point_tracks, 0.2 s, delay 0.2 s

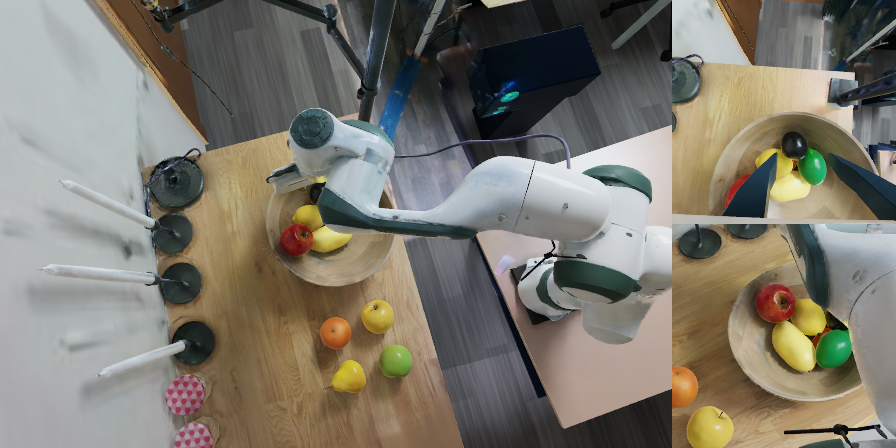R -35 -96 978, 0 16 99, 94 -33 5, 75. Camera 1107, 0 -18 -98
0: (318.9, 168.0, 0.860)
1: (301.8, 189.6, 0.975)
2: (340.2, 176.3, 0.980)

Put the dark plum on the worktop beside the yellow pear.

0: (318.0, 169.1, 0.859)
1: (300.9, 191.6, 0.974)
2: (339.3, 178.2, 0.980)
